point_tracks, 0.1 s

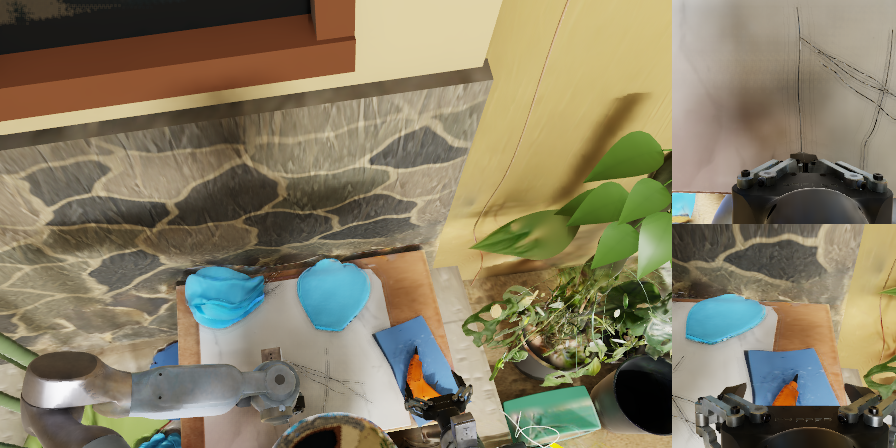R 206 338 1262, -17 -42 89, 98 -20 9, 103. L -111 433 1291, 1 46 89, 99 -14 6, 1. Camera 1384, -1 -47 -88
0: (446.7, 414.0, 1.155)
1: (401.7, 381.7, 1.257)
2: (454.9, 369.1, 1.268)
10: (282.2, 403.7, 1.185)
11: (291.9, 412.6, 1.292)
12: (282.9, 414.1, 1.291)

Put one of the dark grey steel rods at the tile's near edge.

10: (270.4, 408.9, 1.185)
11: (281.0, 417.5, 1.292)
12: (272.3, 418.7, 1.291)
